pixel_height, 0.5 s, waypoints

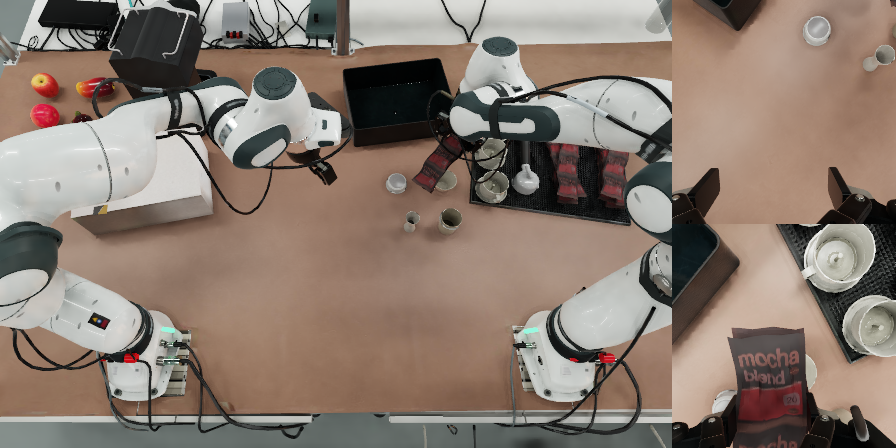R 303 1016 666, -4 100 -2, 79 2 -61, 57. L -62 909 536, 13 98 12, 69 -1 -72, 90. Camera 1187, -1 92 40, 100 1 0

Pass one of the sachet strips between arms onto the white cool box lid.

R411152200502530495460 L348183233503517498500
